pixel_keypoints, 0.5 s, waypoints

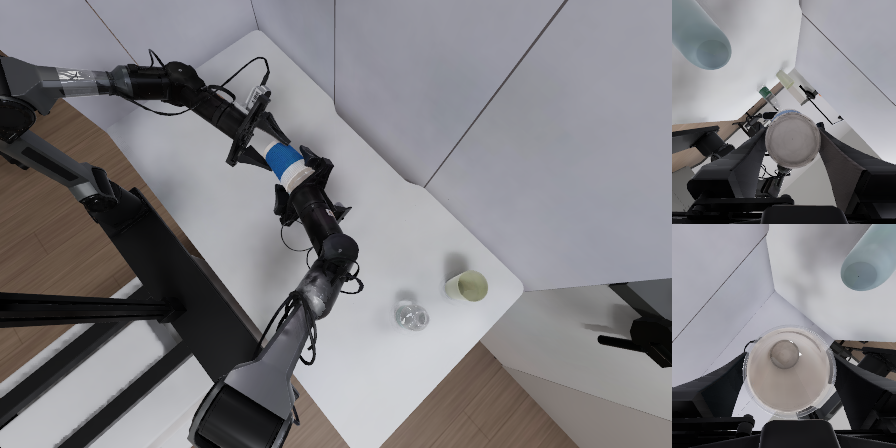R -88 -108 618, -41 -73 54, -57 67 48, 96. L -123 -147 626, 81 56 18, 57 -66 -49, 61. Camera 832, 0 -27 -96

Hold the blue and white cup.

R493506480486406479454473486 L391341500449374502433416497
